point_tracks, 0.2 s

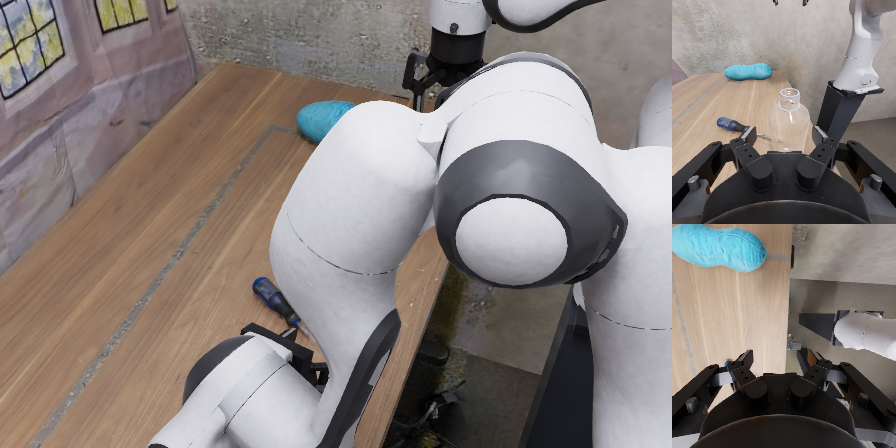R 175 -169 1086, 2 73 68, 95 20 -24, 85. L -23 178 1007, 45 -24 86, 87 34 -36, 85. Camera 926, 0 -74 -68
0: (457.2, 43.9, 1.004)
1: (416.1, 108.6, 1.099)
2: (483.3, 120.1, 1.074)
10: (275.8, 384.9, 0.903)
11: (352.1, 363.7, 0.988)
12: (289.0, 333.8, 1.026)

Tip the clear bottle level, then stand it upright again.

10: (251.0, 394.1, 0.832)
11: (336.4, 370.9, 0.915)
12: (269.4, 338.7, 0.955)
